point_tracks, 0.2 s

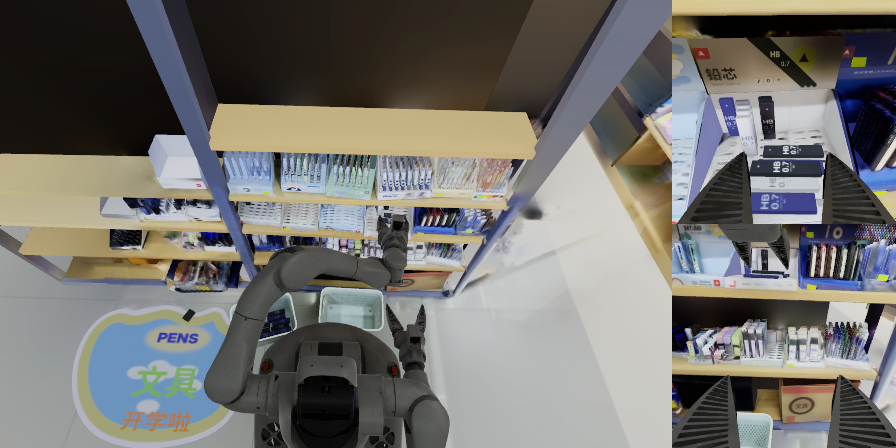R 251 306 1287, 4 -58 81, 100 2 -4, 116. L 217 -13 1346, 13 -44 89, 99 15 -7, 89. Camera 1783, 1 -54 -84
0: (408.9, 335.1, 1.190)
1: (385.9, 307.1, 1.290)
2: (423.5, 308.0, 1.285)
10: (393.1, 235.1, 1.239)
11: (407.0, 222.7, 1.342)
12: (378.5, 218.5, 1.350)

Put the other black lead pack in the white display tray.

10: (393.3, 237.1, 1.227)
11: (407.4, 224.4, 1.330)
12: (378.3, 220.2, 1.338)
